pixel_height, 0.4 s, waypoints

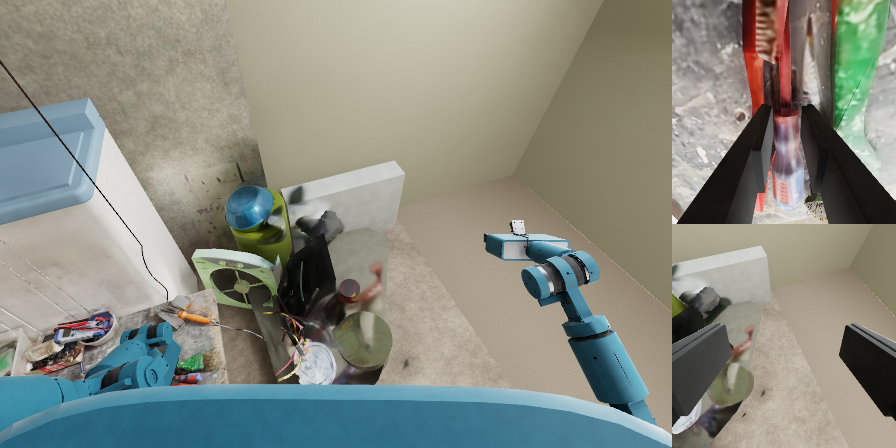R 436 666 532, 4 66 75, 100 -3 -3, 72. L -515 1078 306, 0 100 0, -1 0 100, 19. Base. Camera 1102, -1 75 66, 100 1 0

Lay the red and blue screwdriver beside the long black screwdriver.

R502238436 L169371063500505500481 B500500500
